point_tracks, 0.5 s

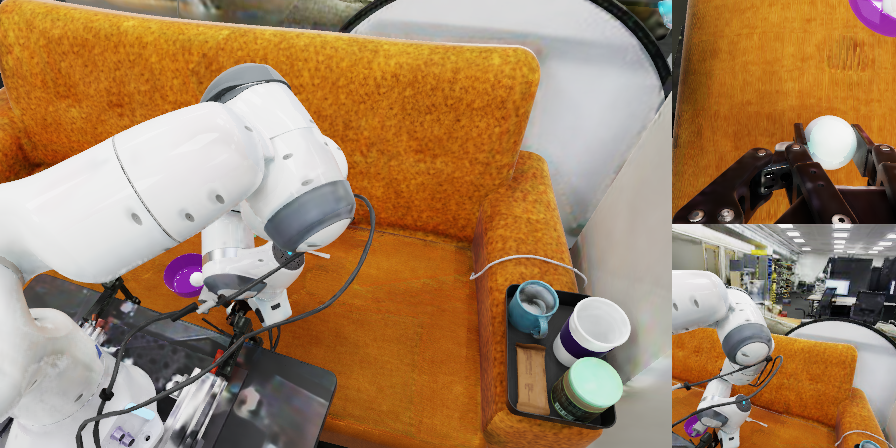R -239 205 1106, -45 45 77, 22 -78 59, 37. Camera 1065, 0 -61 -79
0: (250.5, 293.6, 1.014)
1: (230.3, 321.7, 1.089)
2: (238.7, 300.4, 1.123)

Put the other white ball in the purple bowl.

0: (221.2, 245.7, 1.020)
1: (203.6, 281.0, 1.089)
2: (208.6, 260.7, 1.123)
